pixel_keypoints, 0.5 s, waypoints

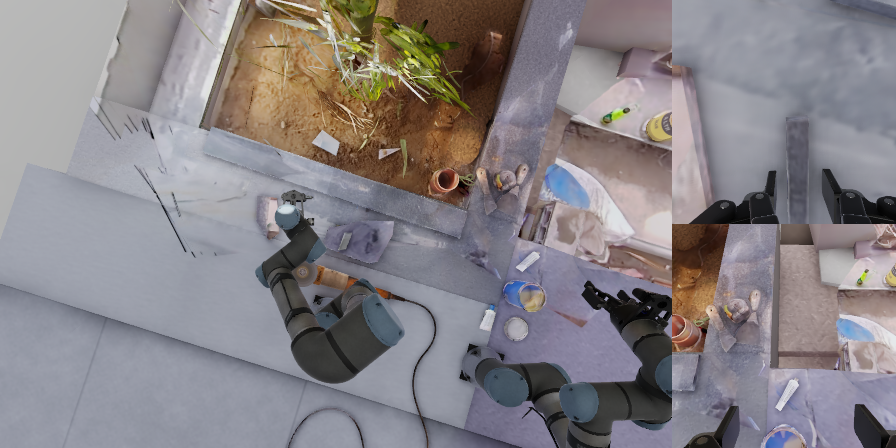R 713 170 987, 14 -43 89, 96 28 -2, 87. L -146 -5 1404, 0 6 100, 100 4 0, 39. Camera 1422, 0 -5 -100

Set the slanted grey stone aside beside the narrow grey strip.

R790639500745585500785604500 L457495474471497476451496476
